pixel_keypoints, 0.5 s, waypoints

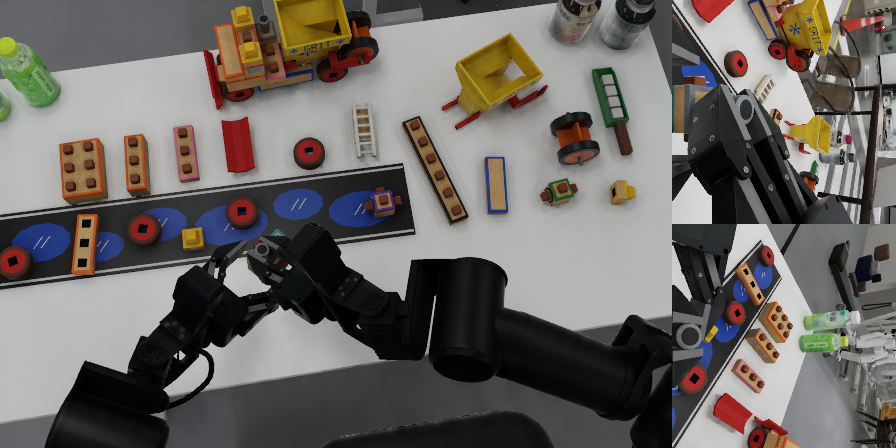R -94 39 954, -71 -35 61, 62 -72 30, 18. L -102 57 993, 57 -56 61, 78 60 -17, 68. Camera 1113, 0 -31 -95

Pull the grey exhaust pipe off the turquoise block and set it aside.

R493600500423552503434537497 L376631512456576512411521510
